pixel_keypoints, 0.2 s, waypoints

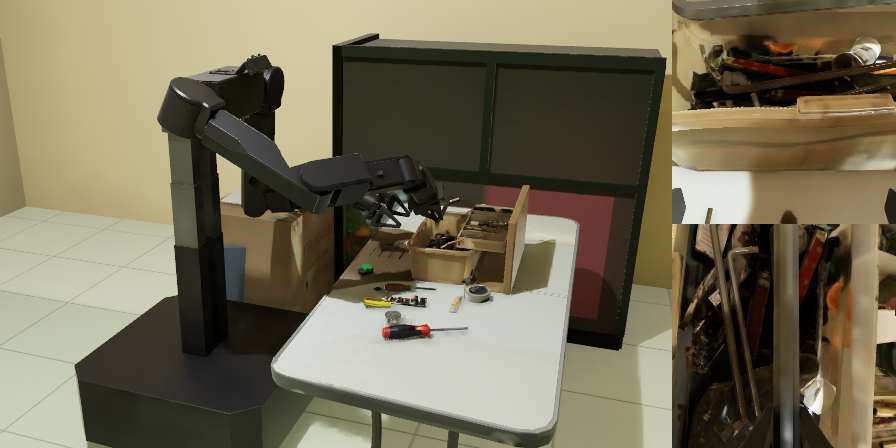R 281 -19 1994, 48 64 60, 87 -32 -36, 13. L 194 -15 2142, 87 47 -17, -35 32 -88, 99. Camera 818, 0 -94 -34

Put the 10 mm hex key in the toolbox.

R592482518604528515611525517 L530465501560502503570484499
